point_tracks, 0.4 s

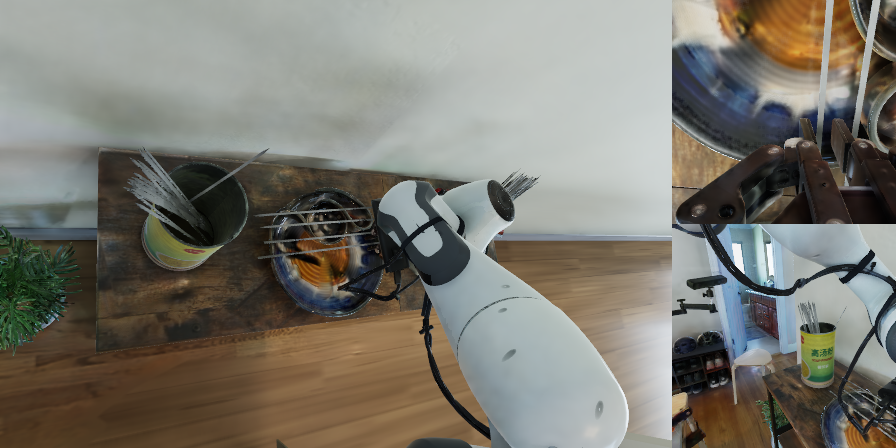R 81 42 891, -51 24 83, -19 -97 16, 19. Camera 769, 49 -23 -84
0: (407.3, 231.0, 0.792)
1: (373.9, 251.3, 0.888)
2: (370.4, 234.3, 0.894)

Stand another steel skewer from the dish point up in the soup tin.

0: (407.2, 231.1, 0.792)
1: (372.9, 247.6, 0.890)
2: (371.1, 238.9, 0.893)
